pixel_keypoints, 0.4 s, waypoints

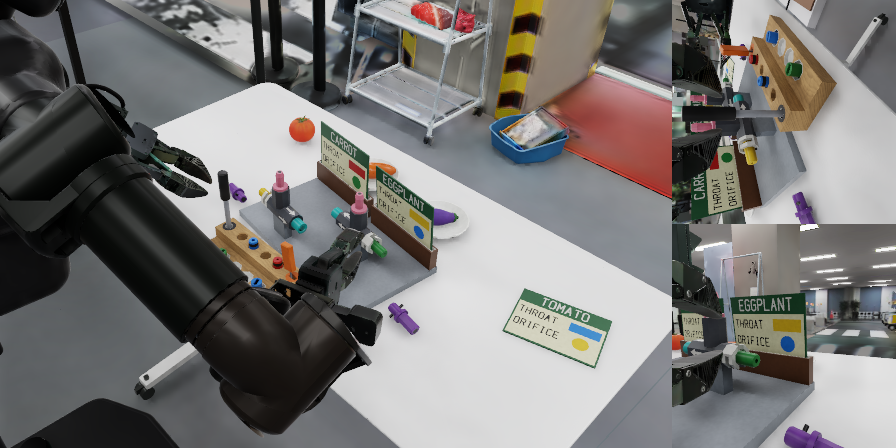R 38 37 1172, 46 -43 77, -8 85 52, 35. L -241 -72 1248, 83 45 33, 4 -64 77, 35. Camera 890, 1 -77 -64

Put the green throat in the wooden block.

R507596517542531518533571519 L312395500374427502368456498
